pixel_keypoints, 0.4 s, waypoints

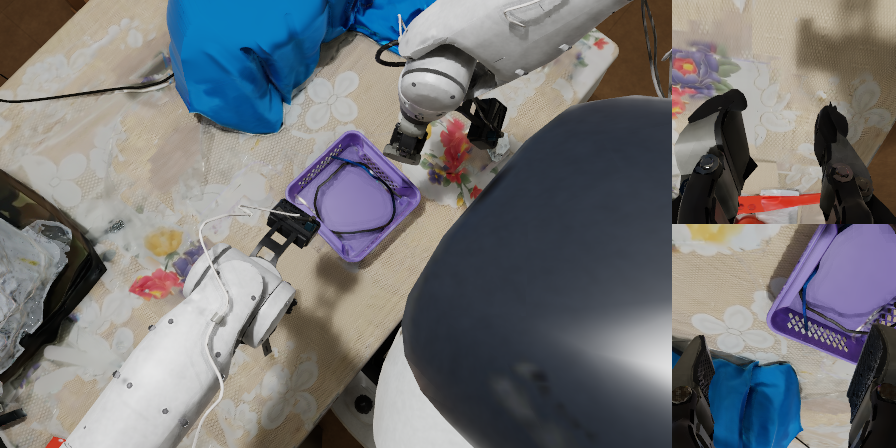R 119 -147 799, 1 16 99, -30 94 -15, 89. L -102 97 766, 1 9 100, 84 55 -6, 40. Camera 962, 0 -16 -99

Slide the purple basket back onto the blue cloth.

done
